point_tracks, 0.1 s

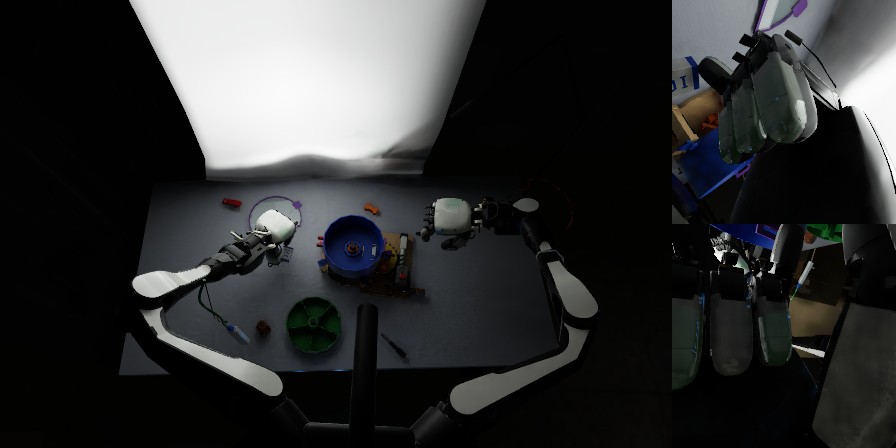R 267 48 1147, -34 84 42, 93 35 5, 35, tips 43 100 66, 49 44 74, 19 76 -1, 32 72 -13, 47 73 -29. L -153 73 1243, 31 55 77, 42 -81 41, 43, tips 11 -112 68, 20 -48 72, 9 -76 -4, 27 -74 -14, 44 -77 -30. Camera 1209, 0 -42 -91
0: (455.9, 203.4, 1.096)
1: (426.0, 238.2, 1.145)
2: (444.7, 245.3, 1.148)
3: (0.043, 0.100, 0.066)
4: (0.049, 0.044, 0.074)
5: (0.019, 0.076, -0.001)
6: (0.032, 0.072, -0.013)
7: (0.047, 0.073, -0.029)
10: (265.4, 226.3, 1.150)
11: (288.5, 240.1, 1.256)
12: (278.3, 258.0, 1.230)
13: (0.011, -0.112, 0.068)
14: (0.020, -0.048, 0.072)
15: (0.009, -0.076, -0.004)
16: (0.027, -0.074, -0.014)
17: (0.044, -0.077, -0.030)

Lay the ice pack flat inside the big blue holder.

0: (455.8, 203.5, 1.096)
1: (425.0, 237.9, 1.145)
2: (445.6, 245.8, 1.148)
3: (0.044, 0.100, 0.066)
4: (0.048, 0.044, 0.074)
10: (269.1, 219.0, 1.110)
11: (288.8, 238.1, 1.212)
12: (280.4, 251.1, 1.191)
13: (0.011, -0.113, 0.068)
